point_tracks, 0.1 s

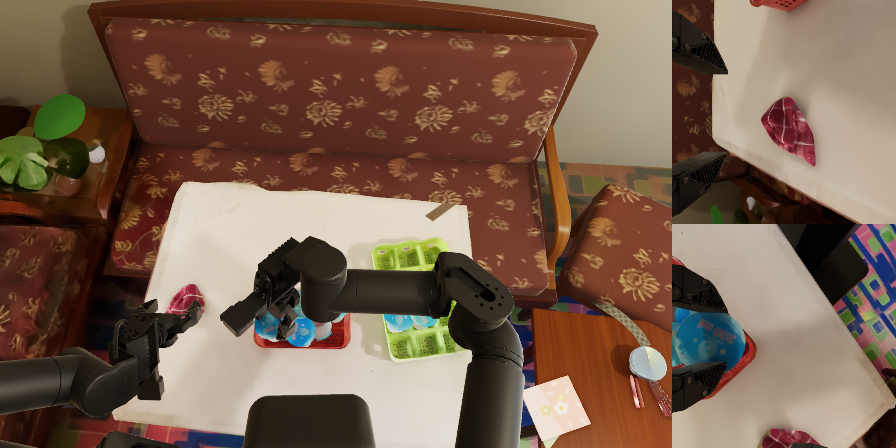R -142 214 1062, -17 60 78, -74 -60 30, 53. L -358 181 1115, 1 -23 97, -100 -2 0, 85. Camera 1220, 0 -45 -90
0: (273.9, 296.7, 0.968)
1: (281.7, 335.3, 1.051)
2: (257.9, 312.6, 1.073)
10: (157.7, 327.6, 0.999)
11: (153.5, 303.7, 1.115)
12: (199.9, 304.8, 1.115)

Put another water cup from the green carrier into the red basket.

0: (270.5, 296.6, 0.971)
1: (276.7, 333.2, 1.056)
2: (256.7, 314.0, 1.075)
10: (157.8, 327.6, 0.999)
11: (153.4, 303.7, 1.115)
12: (200.2, 304.8, 1.115)
